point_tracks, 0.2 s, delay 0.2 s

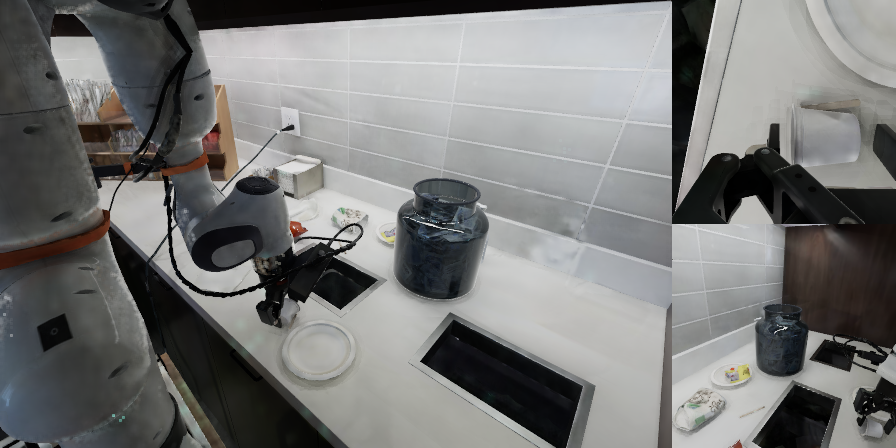R -115 202 757, 4 78 63, -40 59 -70, 70. Camera 570, -1 -87 -49
0: (277.9, 276.5, 0.682)
1: (295.5, 297.4, 0.789)
2: (275.4, 327.8, 0.726)

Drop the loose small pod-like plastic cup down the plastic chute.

0: (280.0, 276.2, 0.688)
1: (293.9, 301.2, 0.786)
2: (279.7, 322.3, 0.741)
